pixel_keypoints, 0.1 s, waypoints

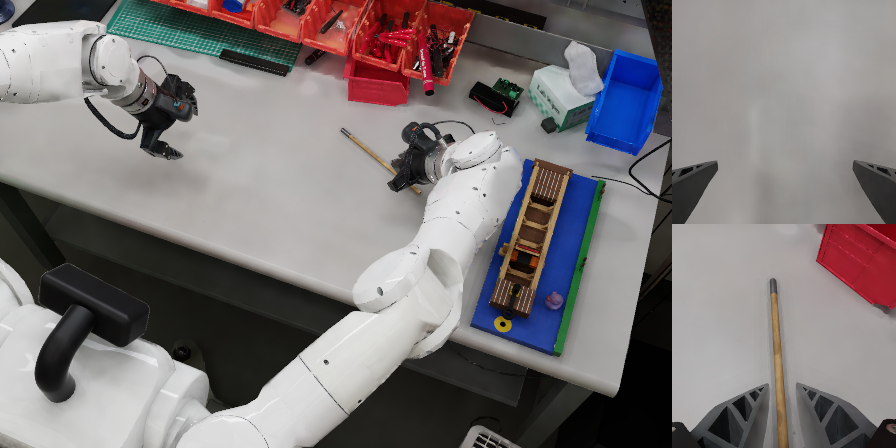R 123 -118 1371, -40 -14 91, 75 -62 23, 16. L -289 -174 1374, 31 30 90, -30 93 -21, 81. Camera 1181, 0 -51 -86

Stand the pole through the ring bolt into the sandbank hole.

R596418505558418505570404504 L316323500341399500359331500
